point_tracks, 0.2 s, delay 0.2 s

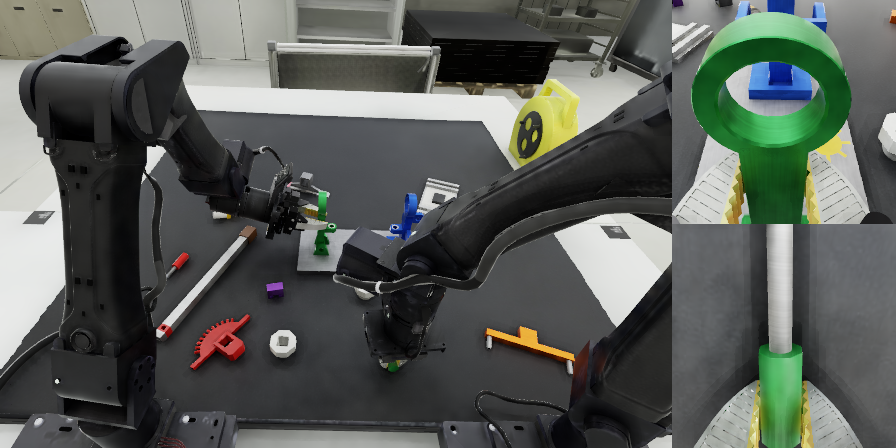R 85 207 543, -7 74 67, 99 -3 14, 14. L -30 -9 669, 95 23 21, 1 65 -76, 22. Camera 522, 4 -76 -65
0: (408.1, 314.7, 0.463)
1: (381.0, 360.7, 0.540)
2: (402.7, 358.8, 0.545)
10: (256.3, 203.9, 0.643)
11: (319.7, 226.6, 0.653)
12: (320.2, 212.4, 0.685)

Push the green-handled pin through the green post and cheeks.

0: (412.7, 298.8, 0.441)
1: (389.0, 349.1, 0.519)
2: (402.2, 348.0, 0.522)
10: (256.2, 204.0, 0.643)
11: (319.8, 222.9, 0.661)
12: (320.0, 216.2, 0.677)
